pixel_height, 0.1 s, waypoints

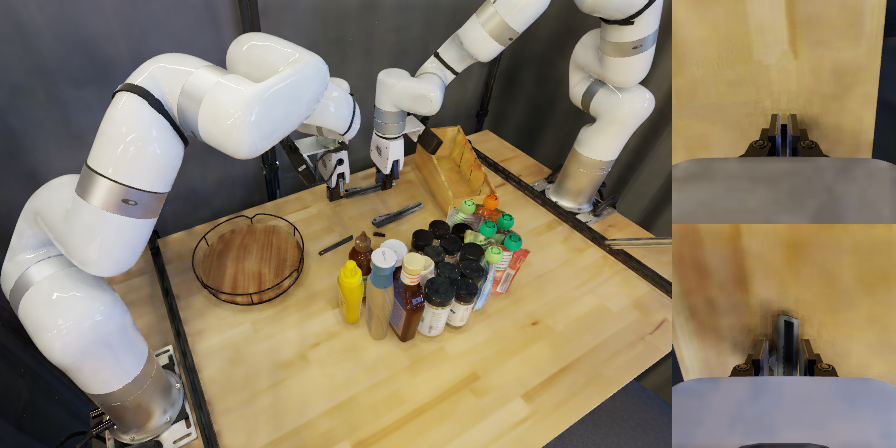R 130 673 857, 0 100 0, 38 0 -92, 25. L -8 666 795, 0 100 0, -39 0 92, 5. Camera 690, 0 70 72, 100 0 0

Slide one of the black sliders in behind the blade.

R384182017500500500475 L335194024500500500496
